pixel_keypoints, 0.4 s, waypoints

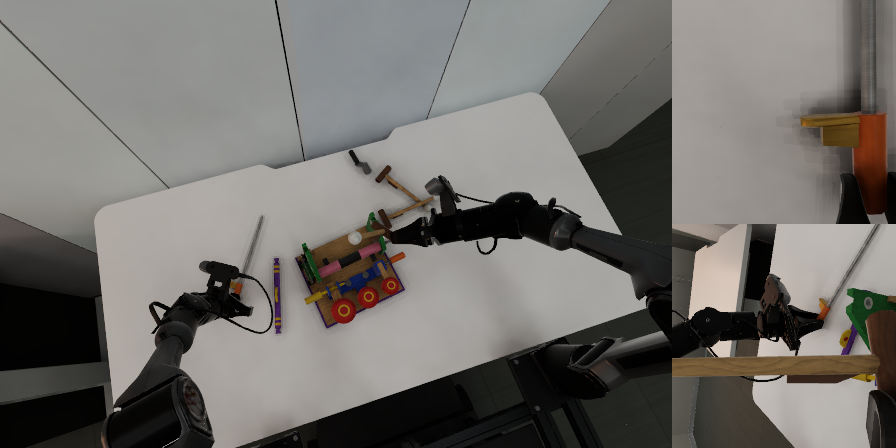R 120 24 701, -88 20 43, 43 -4 90, 15. L -250 185 884, 11 9 99, 97 21 -13, 15. Camera 916, 0 -31 -95

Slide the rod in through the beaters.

R625500500560518510563517490 L376622500402613501395610499
